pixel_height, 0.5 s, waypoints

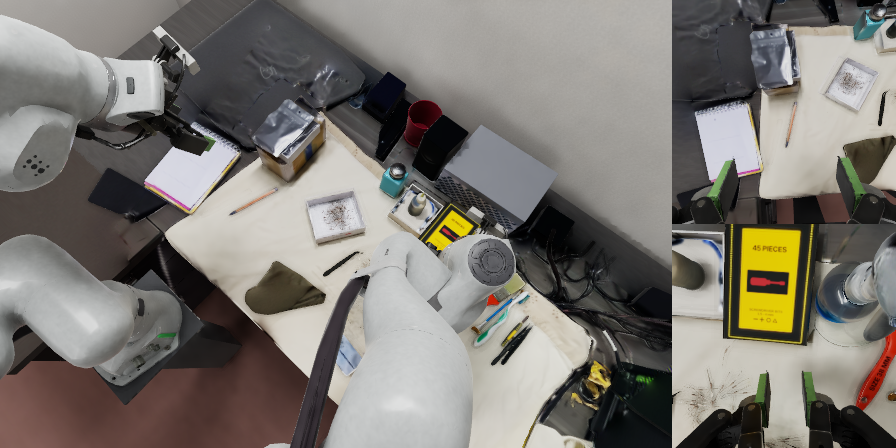R 246 885 210, 8 97 22, 82 6 -56, 31. L -247 603 388, 30 90 32, 72 1 -70, 87. Camera 987, 0 94 33, 100 0 0

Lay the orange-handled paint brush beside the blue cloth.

R474307093474541518501
